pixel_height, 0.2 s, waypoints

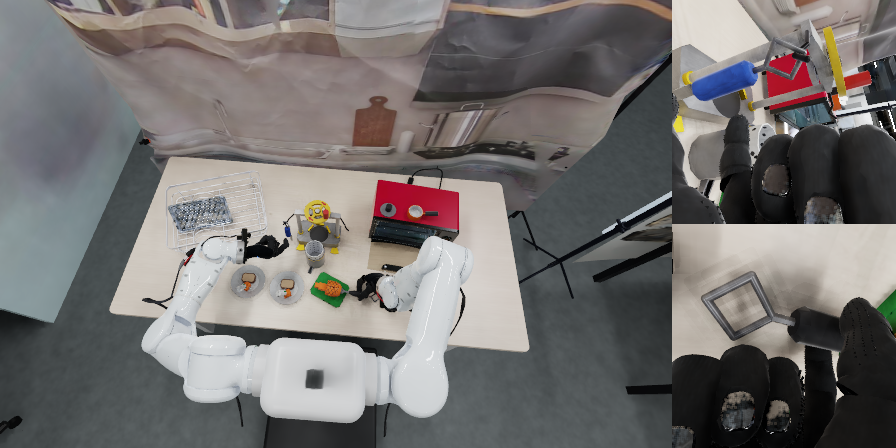R 106 1279 364, -74 56 -37, -12 -65 -75, 16, tips 0 -140 190, 5 -167 184, -4 -127 90, 6 -125 86, 10 -127 69. L -202 1155 546, 25 46 85, 97 -7 -25, 40, tips -34 133 191, -27 179 185, -11 134 94, -1 132 79, 10 126 67. Camera 1305, 1 89 46, 100 -1 0

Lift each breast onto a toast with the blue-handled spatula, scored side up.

R359294027500500500484t500500500l500500500 L280237149501506505503t500500500i500500500r500500500
